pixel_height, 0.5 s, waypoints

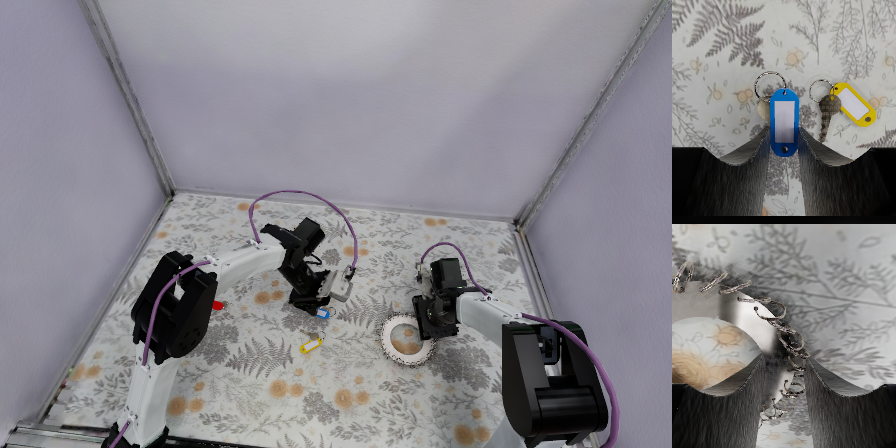R 259 831 392, -5 94 34, 99 0 15, 33. L -20 793 434, 53 82 -20, -30 -3 -95, 22. Camera 847, 3 74 67, 100 -3 0

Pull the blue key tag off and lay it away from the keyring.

R429333016501502500467 L317306059503500499479
